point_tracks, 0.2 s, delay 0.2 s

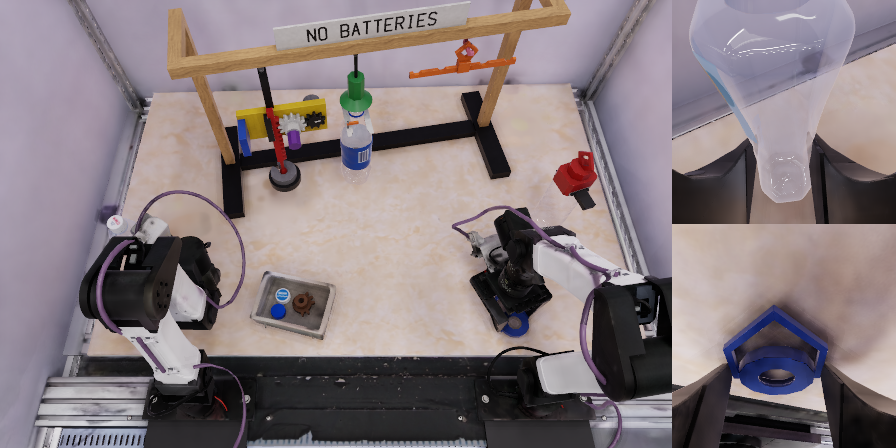R 347 182 966, 4 49 87, 91 -38 18, 64. L -395 53 995, -87 -38 33, 49 -77 41, 35. Camera 960, -4 -49 -87
0: (530.2, 293.7, 0.862)
1: (493.5, 325.1, 0.959)
2: (529.5, 307.4, 0.974)
10: (187.1, 274.4, 0.956)
11: (150.6, 239.6, 1.006)
12: (132.9, 260.9, 0.983)

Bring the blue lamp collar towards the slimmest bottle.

0: (524.6, 278.8, 0.824)
1: (494.8, 306.5, 0.926)
2: (515.7, 300.5, 0.931)
10: (187.1, 274.5, 0.956)
11: (145.1, 246.3, 0.999)
12: (138.6, 254.0, 0.991)
